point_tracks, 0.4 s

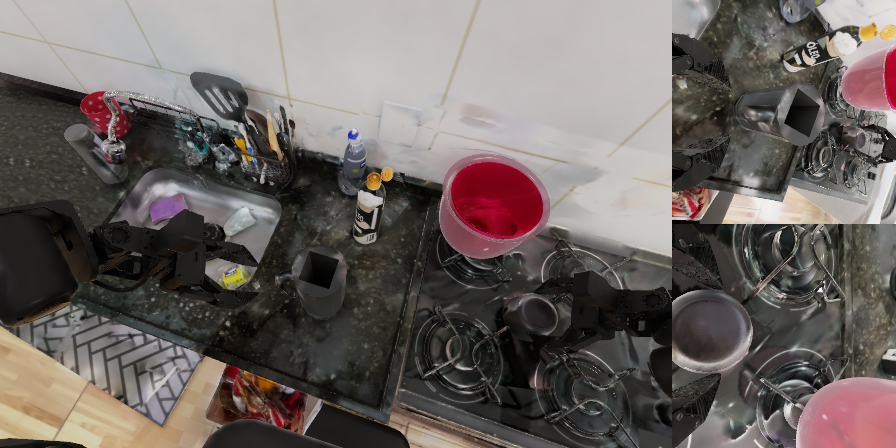R 425 201 773, -45 21 86, 39 -82 41, 95. L -153 106 653, 68 28 68, 13 87 -48, 54. Camera 815, 0 -46 -89
0: (582.3, 314.0, 0.669)
1: (520.7, 337.9, 0.750)
2: (529.0, 290.4, 0.797)
10: (195.3, 267.7, 0.572)
11: (256.0, 298.9, 0.635)
12: (255.4, 261.8, 0.671)

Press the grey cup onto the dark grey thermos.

0: (581.9, 314.0, 0.670)
1: (520.4, 337.8, 0.751)
2: (528.8, 290.4, 0.798)
10: (190.6, 267.1, 0.566)
11: (252.4, 298.9, 0.629)
12: (252.0, 261.0, 0.665)
